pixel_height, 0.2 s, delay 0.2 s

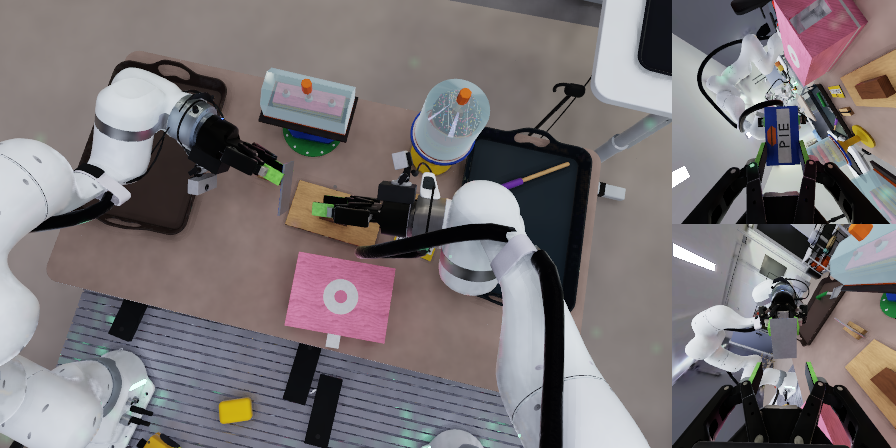R -29 813 219, -97 17 18, 23 88 41, 73. L -101 805 273, 86 5 -50, 20 88 44, 54. Camera 1048, 0 98 22, 100 0 0

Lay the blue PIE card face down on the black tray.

R321205234500500500501 L287177242497498497460
